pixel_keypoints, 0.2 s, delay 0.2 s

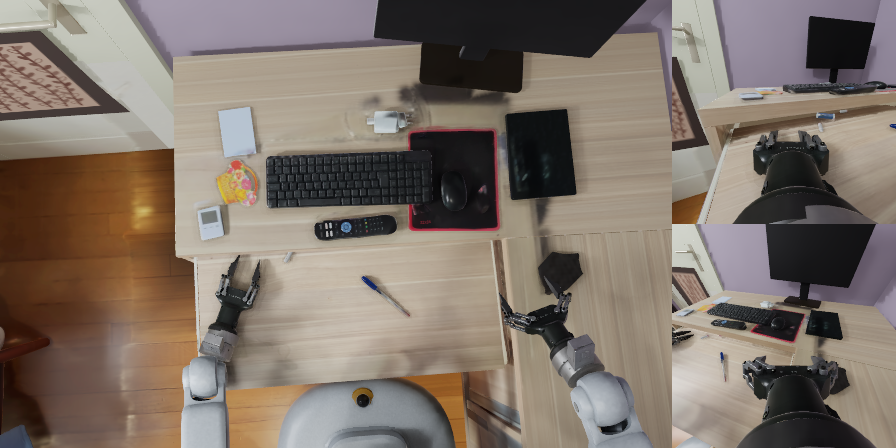R 398 130 1323, -27 -65 71, 94 -33 5, 102. L -213 88 1501, 28 -89 36, 96 28 -4, 49. Camera 1509, 0 -15 -99

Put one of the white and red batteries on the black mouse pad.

L404634484436576493413563493
